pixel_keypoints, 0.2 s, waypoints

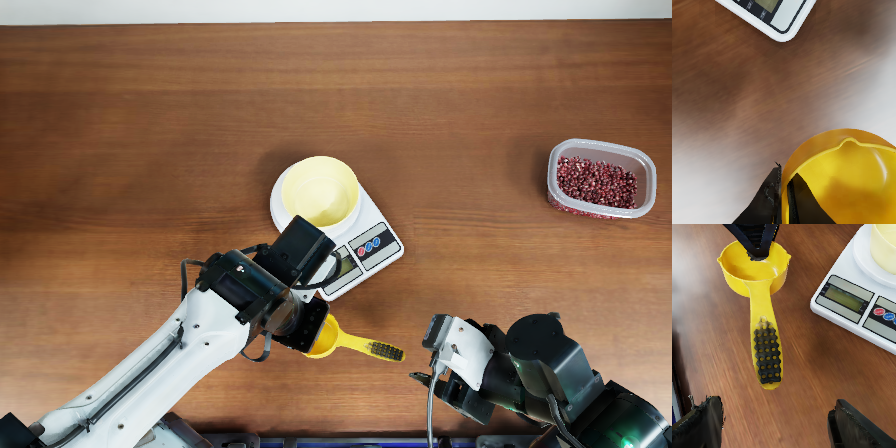R 114 167 732, -69 -9 72, 44 -85 31, 49. L -52 136 804, 16 30 94, 90 35 -27, 6. Camera 908, -1 -34 -94

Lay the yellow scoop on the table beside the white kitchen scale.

R677740489579739488597666486 L445625496475648498461640496
